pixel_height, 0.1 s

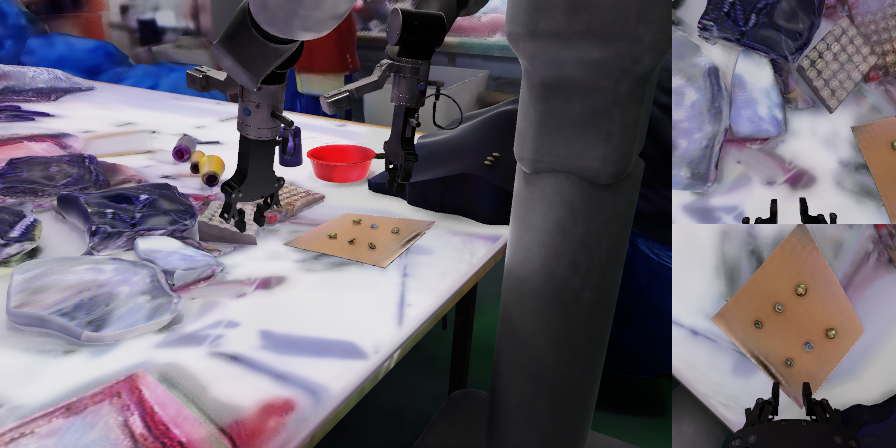R 103 345 1002, -10 99 -3, -31 0 95, 26. L -122 330 804, -16 97 18, 73 0 68, 25. Camera 442, 0 39 92, 100 0 0

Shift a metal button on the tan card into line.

R393184093500500500501 L250218112500500500501
